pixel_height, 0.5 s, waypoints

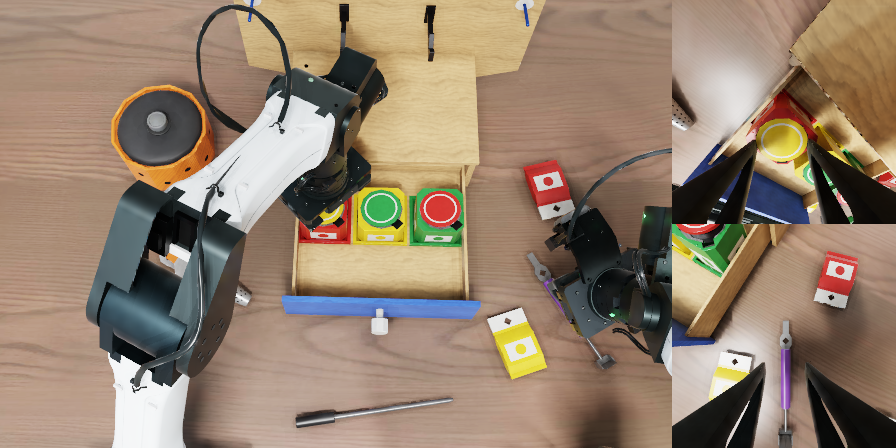R 272 851 240, -24 88 40, 87 1 49, 40. L -29 842 341, 0 100 0, 74 0 67, 53. Camera 915, -2 94 35, 100 2 0

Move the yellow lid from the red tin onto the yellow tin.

R569282064500500500499 L325205073500500500494
